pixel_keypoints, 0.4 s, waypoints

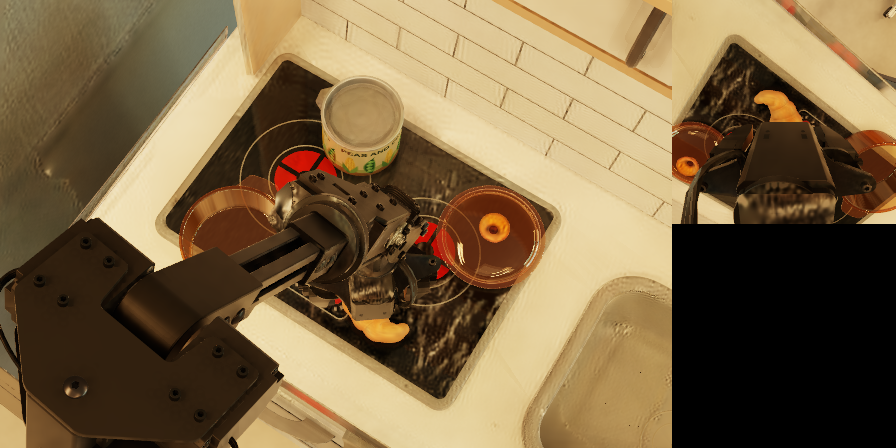R 24 47 808, 2 32 95, -100 8 -1, 56. Camera 839, 0 -32 -95

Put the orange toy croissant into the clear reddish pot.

R533543548579602542482614542
